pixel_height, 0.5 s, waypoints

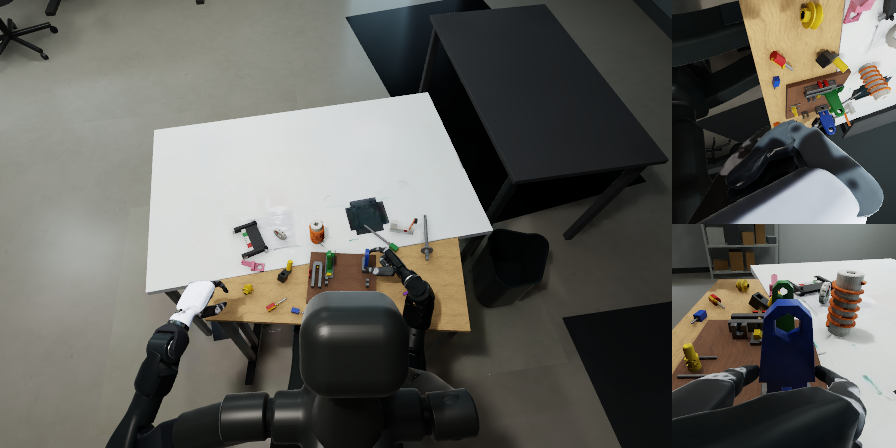R 110 1201 595, -96 26 9, 9 -1 100, 47, tips -22 99 166, -25 164 181, -27 98 112, -47 103 114, -64 103 107. L -315 1079 416, 73 67 16, 5 -29 96, 26, tips 47 110 158, 49 160 162, 42 111 103, 62 113 95, 77 117 89. Camera 1272, 0 85 52, 100 0 0

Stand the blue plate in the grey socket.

R367260069498504500453t500500500i500500500m500500500 L225298193500500500505t500500500i500499500
